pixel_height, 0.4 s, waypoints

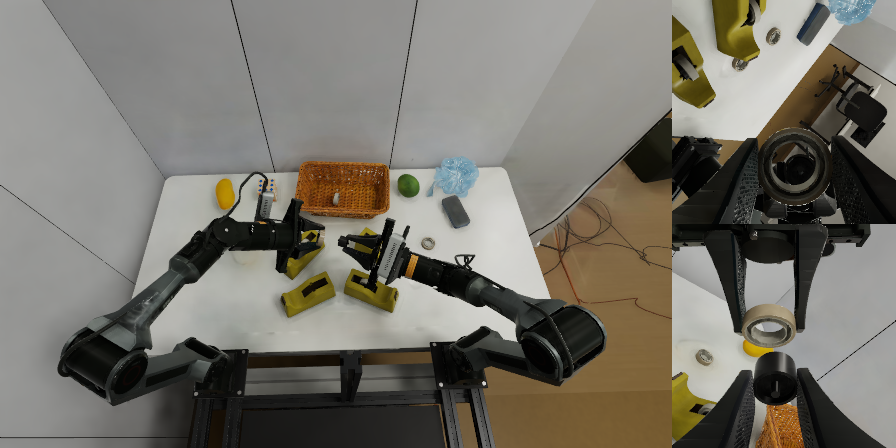R 20 696 368, -92 3 39, 26 -71 66, 23. L -57 693 388, 75 58 32, 27 -71 66, 40. Camera 974, -1 86 52, 100 2 0

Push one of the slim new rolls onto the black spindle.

R348245280501497501477 L318236288497503497493
